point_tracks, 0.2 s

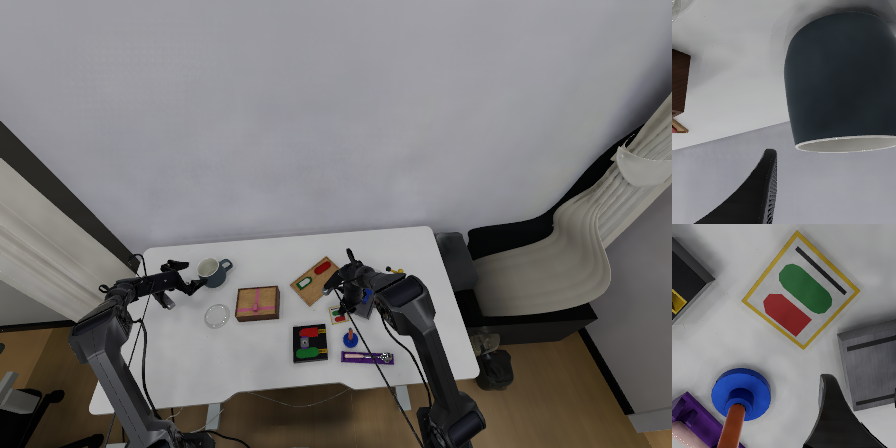R 58 274 1038, 5 63 78, 59 -64 49, 34. L -494 174 1080, 49 -9 87, -78 -48 39, 99. Camera 1058, -2 -62 -79
0: (353.2, 289.2, 0.944)
1: (348.6, 312.1, 1.024)
2: (357.7, 299.6, 1.051)
10: (160.8, 282.4, 0.976)
11: (184.5, 264.7, 1.104)
12: (205.0, 283.3, 1.057)

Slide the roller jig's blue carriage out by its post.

0: (365.7, 278.2, 0.950)
1: (361.0, 302.0, 1.030)
2: (366.8, 288.4, 1.059)
10: (160.8, 282.4, 0.976)
11: (184.4, 264.7, 1.104)
12: (205.0, 283.4, 1.057)
